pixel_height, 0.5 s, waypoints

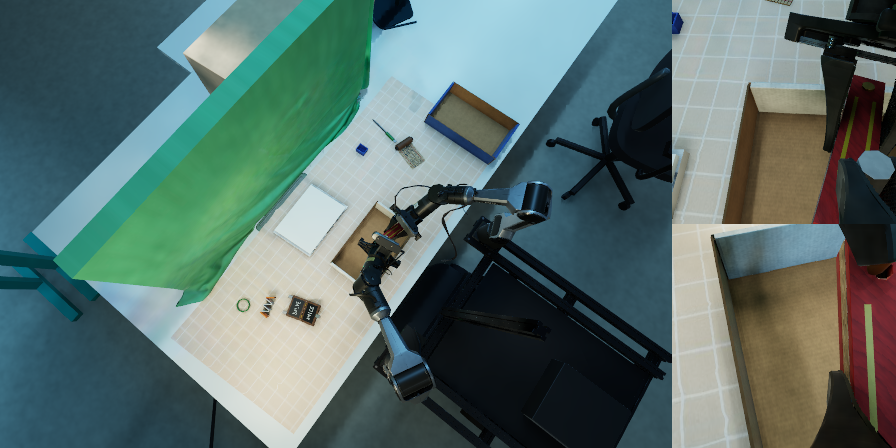R 197 1094 197, -61 64 -46, -61 -1 79, 30. L 163 1032 164, 34 66 67, 85 8 -51, 14. Camera 1218, 0 98 21, 100 0 0

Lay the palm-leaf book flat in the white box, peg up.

R391234124500500500470 L384240188499498501486
